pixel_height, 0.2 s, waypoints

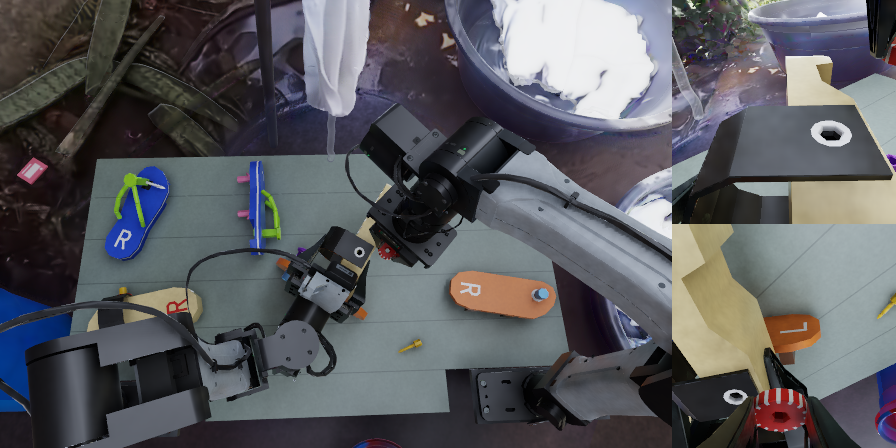R 91 591 159, -20 97 -11, 74 7 -67, 25. L 26 654 163, 47 15 87, 87 11 -49, 75. Camera 883, 2 95 31, 100 -2 0

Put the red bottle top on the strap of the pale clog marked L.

R374240307501506502475 L342255229500500500459
